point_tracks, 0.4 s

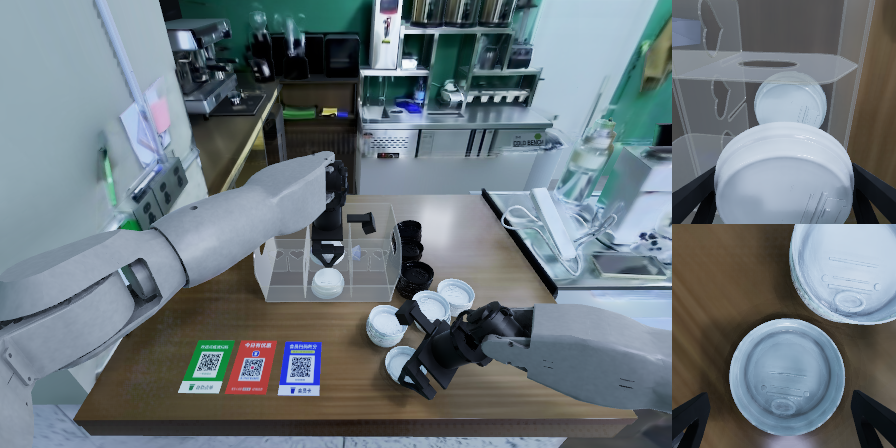R 153 268 639, -40 53 74, 63 -43 65, 89. L -19 62 778, 0 74 68, 1 68 -74, 80. Base. Camera 635, 0 -81 -58
0: (457.1, 347.2, 0.550)
1: (400.9, 384.2, 0.604)
2: (428.1, 344.7, 0.674)
10: (327.2, 211.5, 0.697)
11: (327.7, 266.9, 0.741)
12: (328.2, 235.7, 0.815)
base: (0.000, 0.000, 0.000)

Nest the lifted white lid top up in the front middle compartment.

0: (454.2, 346.1, 0.558)
1: (398.9, 382.0, 0.614)
2: (426.5, 342.7, 0.684)
10: (326.3, 220.8, 0.715)
11: (327.1, 273.2, 0.763)
12: (327.4, 243.3, 0.832)
